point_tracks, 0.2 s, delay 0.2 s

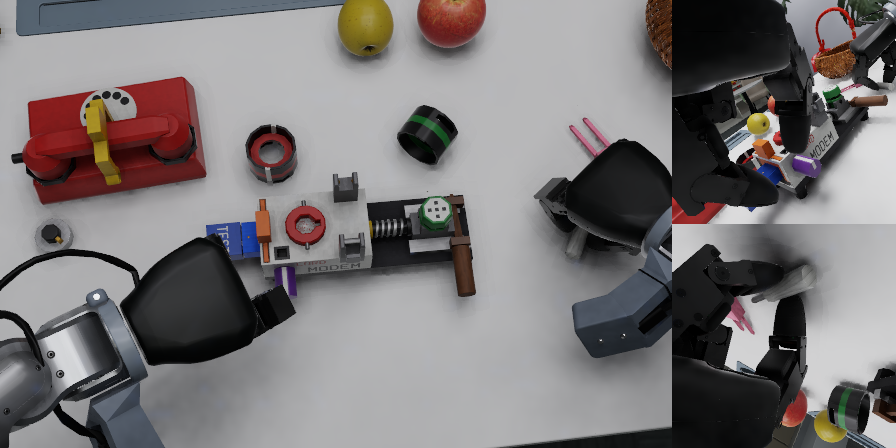R 242 4 811, 9 19 98, -82 -54 18, 13, tips 5 74 125, 4 94 121, -41 42 60. L -87 80 694, 8 4 100, -97 22 7, 28, tips 5 -65 119, 1 -107 125, -40 -49 61. Camera 776, 0 -34 -94
0: (612.7, 201.1, 0.694)
1: (597.9, 236.7, 0.808)
2: (568.5, 218.6, 0.814)
3: (0.005, 0.074, 0.125)
4: (0.004, 0.094, 0.121)
5: (-0.041, 0.042, 0.060)
10: (197.6, 333.7, 0.574)
11: (204.7, 325.9, 0.696)
12: (260.1, 313.7, 0.692)
13: (0.005, -0.065, 0.119)
14: (0.001, -0.107, 0.125)
15: (-0.040, -0.049, 0.061)

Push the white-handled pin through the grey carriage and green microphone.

0: (616.8, 197.0, 0.686)
1: (593.9, 229.7, 0.802)
2: (576.0, 218.3, 0.805)
10: (178.2, 295.1, 0.542)
11: (229.1, 294.4, 0.663)
12: (288.8, 276.3, 0.645)
14: (0.002, -0.106, 0.125)
